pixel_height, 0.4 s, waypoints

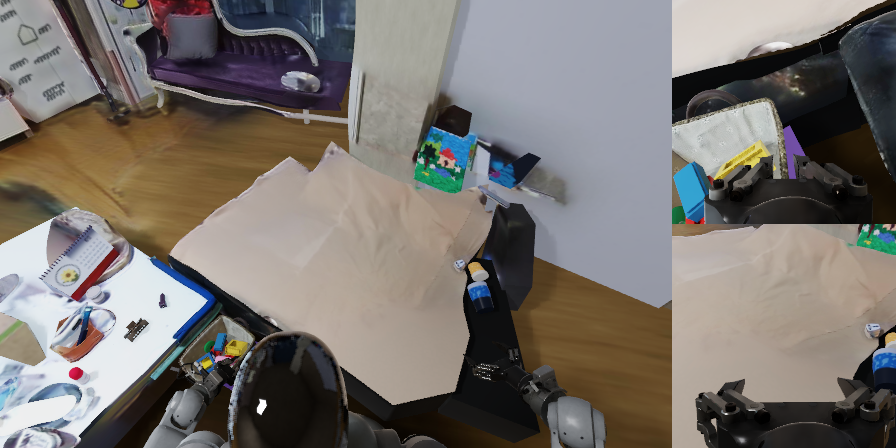R 400 983 363, -30 60 74, 93 -1 38, 97. L -360 1270 435, 25 67 70, 74 33 -58, 20. Camera 1511, -1 76 65, 100 1 0

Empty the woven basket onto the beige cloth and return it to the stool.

L241359240500500500480
